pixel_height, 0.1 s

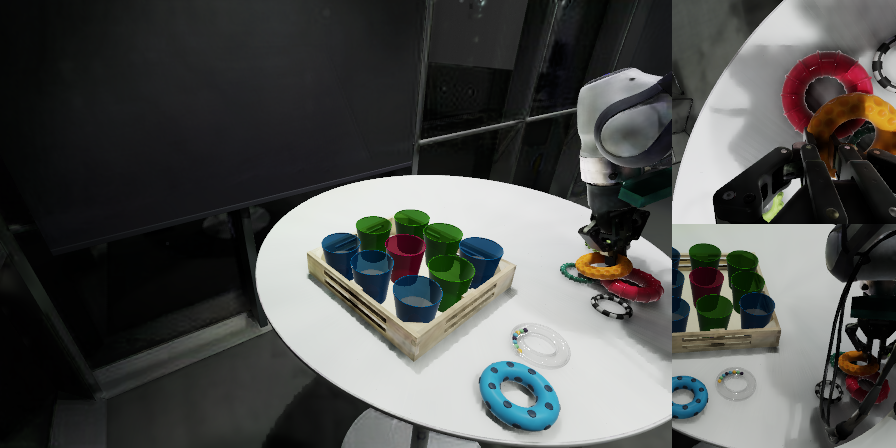R 537 406 547, 24 95 -22, -95 18 -24, 15. Camera 448, -2 49 87, 100 4 0

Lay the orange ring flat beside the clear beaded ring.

R622252060500499501485
